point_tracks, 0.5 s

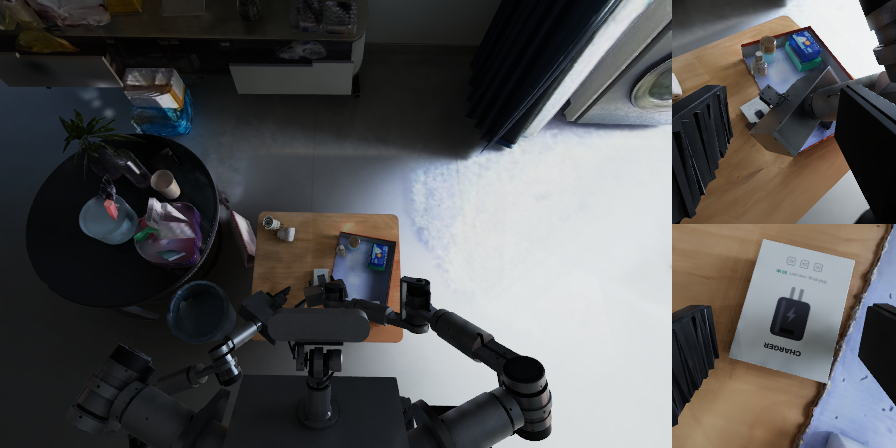R -54 219 1502, -15 -16 98, 97 -23 11, 72. L -126 223 1207, 53 -28 80, 77 55 -32, 53. Camera 1529, 1 -35 -94
0: (325.3, 293.0, 1.385)
1: (309.5, 285.6, 1.497)
2: (333.4, 279.6, 1.507)
10: (267.4, 316.7, 1.112)
11: (303.1, 305.5, 1.196)
12: (285.2, 290.7, 1.219)

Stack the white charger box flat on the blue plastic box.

0: (325.1, 293.2, 1.391)
1: (309.3, 285.8, 1.503)
2: (333.1, 279.8, 1.513)
